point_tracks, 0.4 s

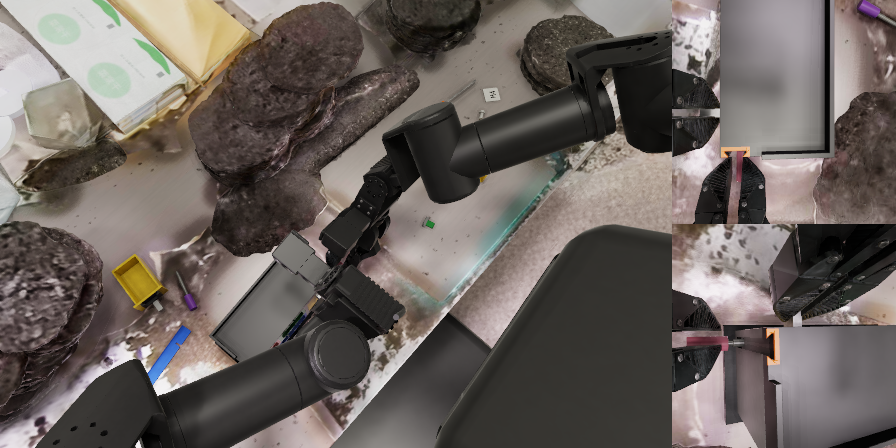R 0 79 926, -30 64 71, -78 -59 20, 14. L -16 134 859, -20 15 97, 62 -74 24, 8. Camera 946, 0 -31 -95
0: (357.8, 225.2, 0.841)
1: (343.4, 272.0, 0.922)
2: (329.1, 260.9, 0.929)
10: (340.9, 301.5, 0.742)
11: (331.6, 295.3, 0.862)
12: (321.3, 308.1, 0.855)

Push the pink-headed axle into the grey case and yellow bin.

0: (353.4, 231.1, 0.839)
1: (338.3, 277.0, 0.920)
2: (326.0, 267.4, 0.926)
10: (340.9, 301.6, 0.742)
11: (330.1, 297.1, 0.861)
12: (322.8, 306.1, 0.856)
